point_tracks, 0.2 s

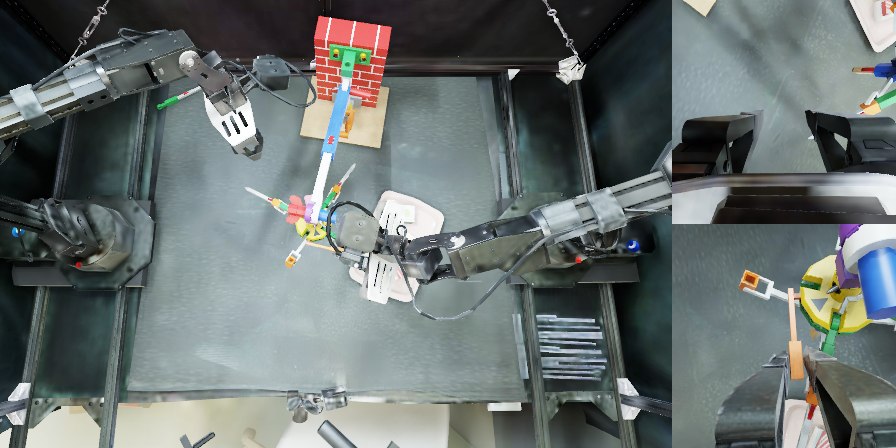R 6 43 670, -71 0 70, 23 -94 23, 8. L -151 -139 721, 25 39 89, 44 77 -46, 35. Camera 877, 1 -23 -97
0: (398.6, 254.0, 0.586)
1: (337.5, 258.0, 0.667)
2: (341.3, 242.2, 0.673)
10: (217.1, 102.8, 0.614)
11: (257.1, 157.2, 0.708)
12: (246.4, 136.3, 0.733)

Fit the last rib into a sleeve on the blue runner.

0: (398.6, 253.9, 0.586)
1: (338.0, 255.7, 0.668)
2: (340.8, 244.2, 0.672)
10: (215.3, 94.8, 0.627)
11: (255.5, 147.0, 0.724)
12: (239.6, 129.2, 0.748)
